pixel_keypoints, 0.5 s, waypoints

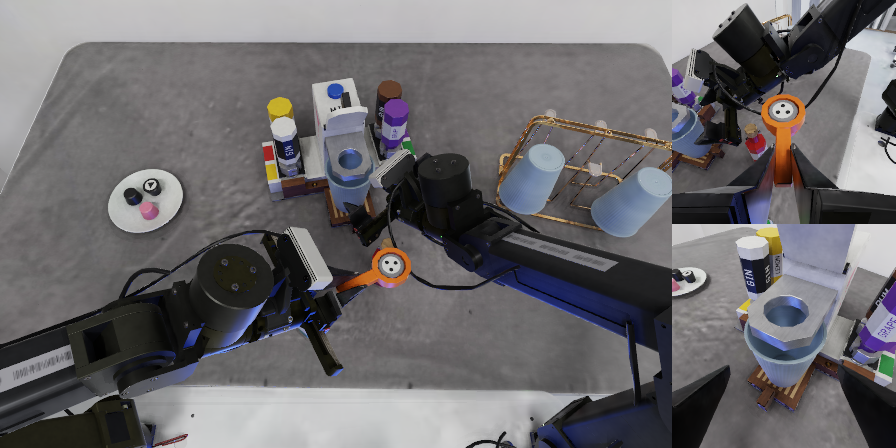R 58 -56 711, -55 -32 77, 75 -60 29, 94. L 20 71 512, 78 -12 61, 46 78 -42, 14. Camera 726, -1 -46 -89

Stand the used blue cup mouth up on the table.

R559462569489462561539405559 L427627500521600506513579494
